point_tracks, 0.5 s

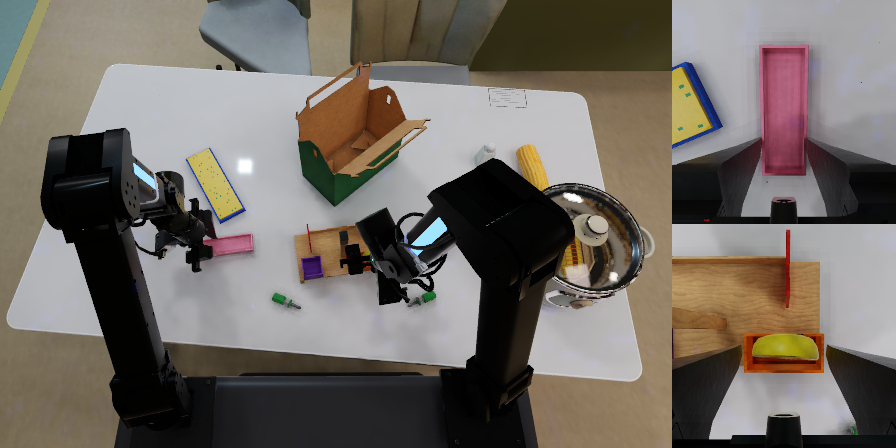R 88 62 878, -7 1 100, 99 -14 7, 69. L -287 49 944, 21 37 91, 15 90 -40, 43. Camera 912, 0 -40 -92
0: (387.1, 256.3, 0.758)
1: (356.2, 255.6, 0.875)
2: (396.2, 249.7, 0.881)
10: (185.1, 226.4, 0.835)
11: (213.6, 257.6, 0.932)
12: (212.9, 232.6, 0.957)

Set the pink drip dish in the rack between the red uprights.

0: (407.0, 236.3, 0.733)
1: (375.4, 231.7, 0.853)
2: (416.4, 241.9, 0.854)
10: (203.2, 210.2, 0.780)
11: (237.0, 234.1, 0.883)
12: (236.0, 225.9, 0.891)
